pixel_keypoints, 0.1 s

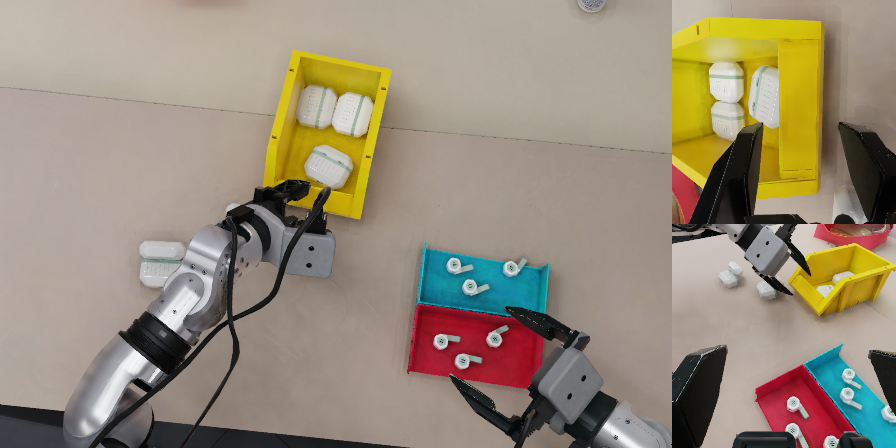R 148 118 838, -72 -49 49, 64 -74 20, 82. L -37 -21 996, 50 -31 81, -16 88 44, 44. Camera 1005, 0 -29 -96

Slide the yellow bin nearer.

L415516512470501510477433513
